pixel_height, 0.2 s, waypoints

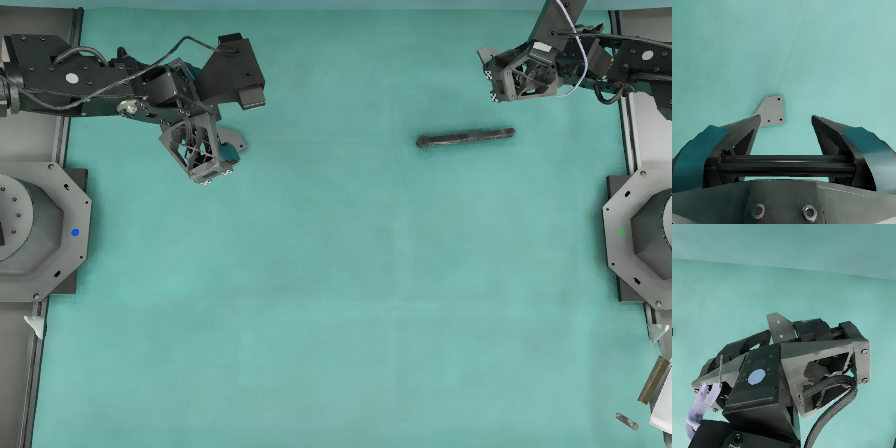R 232 701 385, -40 78 47, 86 14 50, 37. L -155 700 271, 28 96 10, 36 0 -93, 64. Camera 786, 0 98 21, 100 0 0

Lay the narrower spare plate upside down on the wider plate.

R473086112520466527463 L238154107510513469501
